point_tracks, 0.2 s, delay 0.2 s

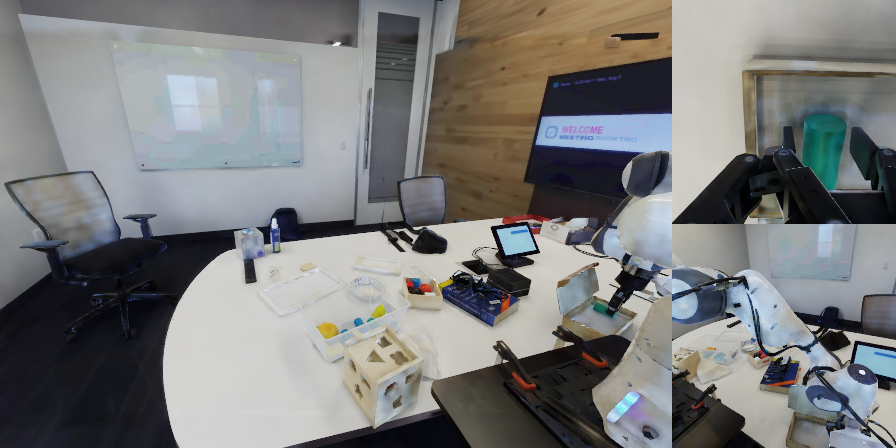R 1022 318 999, -6 91 42, -86 17 -48, 45. Camera 671, 2 -94 -35
0: (629.7, 283.8, 0.948)
1: (616.1, 307.4, 1.015)
2: (609.7, 313.1, 0.983)

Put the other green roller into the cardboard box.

0: (635.1, 254.5, 0.894)
1: (620.5, 281.9, 0.958)
2: (614.4, 286.5, 0.930)
